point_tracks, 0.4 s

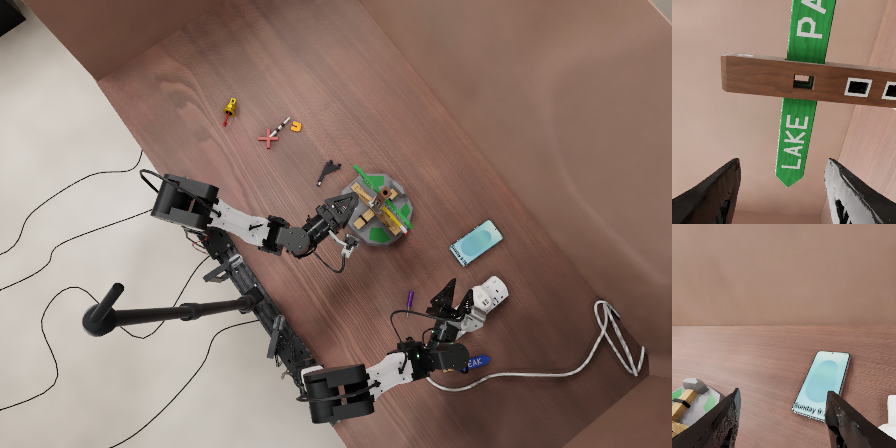R 303 157 1212, 41 -86 31, 83 49 26, 46. L 43 -60 1199, 76 -64 9, 4 19 98, 49. Camera 1406, 0 -15 -99
0: (443.5, 334.0, 1.175)
1: (450.0, 282.1, 1.204)
2: (470.8, 294.6, 1.221)
10: (315.8, 231.2, 1.188)
11: (353.8, 202.4, 1.233)
12: (353.8, 195.7, 1.165)

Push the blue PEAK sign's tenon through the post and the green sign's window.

0: (461.4, 338.1, 1.171)
1: (473.9, 290.0, 1.218)
2: (490.9, 307.5, 1.233)
10: (304.8, 222.9, 1.182)
11: (349.5, 201.3, 1.219)
12: (344.8, 189.7, 1.155)
